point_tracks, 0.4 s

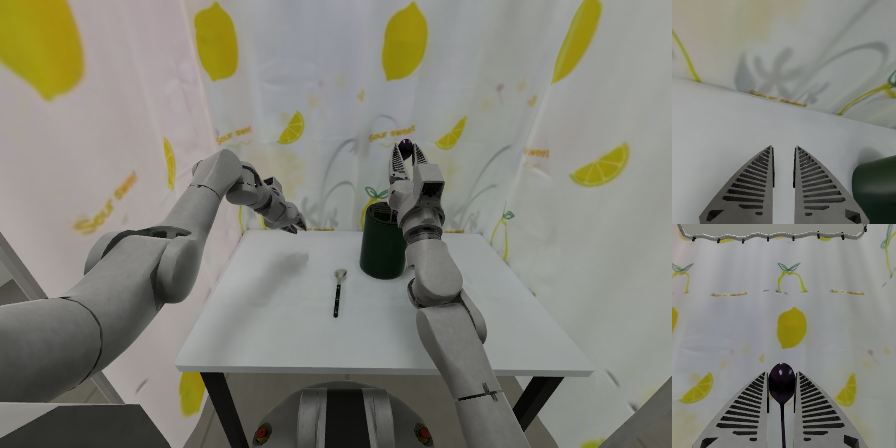R 162 -173 634, 1 -81 58, 100 1 0, 35. L -124 16 921, 28 33 90, 94 -28 -19, 27. Base. Camera 592, 0 -86 -50
0: (413.2, 187.8, 0.564)
1: (393.5, 150.1, 0.634)
2: (417.1, 150.4, 0.634)
10: (283.5, 216.1, 0.813)
11: (305.8, 226.9, 0.917)
12: (293.2, 230.7, 0.925)
base: (0.000, 0.000, 0.000)

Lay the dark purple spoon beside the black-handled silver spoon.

0: (415.7, 171.5, 0.545)
1: (397.3, 134.4, 0.615)
2: (417.2, 134.6, 0.615)
10: (280.7, 199.4, 0.819)
11: (300.1, 210.3, 0.930)
12: (286.6, 213.9, 0.934)
